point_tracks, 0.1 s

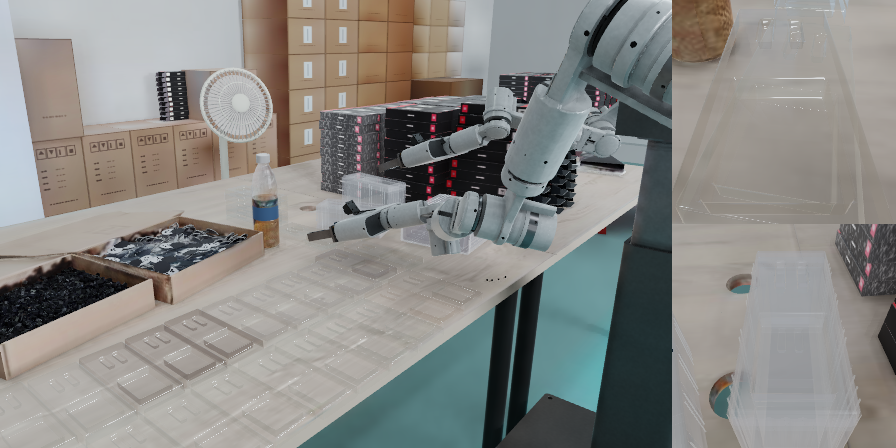R 161 -158 1504, -64 17 75, 72 -21 66, 94. L -23 16 1359, -75 15 65, 61 -25 76, 94. Camera 478, 0 -95 -31
0: (430.5, 152.7, 1.414)
1: (381.9, 167.8, 1.467)
2: (409.7, 161.8, 1.542)
10: (365.4, 223.3, 1.281)
11: (340.7, 224.9, 1.402)
12: (311.5, 237.1, 1.316)

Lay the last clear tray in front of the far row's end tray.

0: (429.9, 152.0, 1.414)
1: (381.5, 167.1, 1.468)
2: (409.4, 161.0, 1.542)
10: (364.9, 226.4, 1.283)
11: (340.0, 228.1, 1.404)
12: (311.0, 240.3, 1.317)
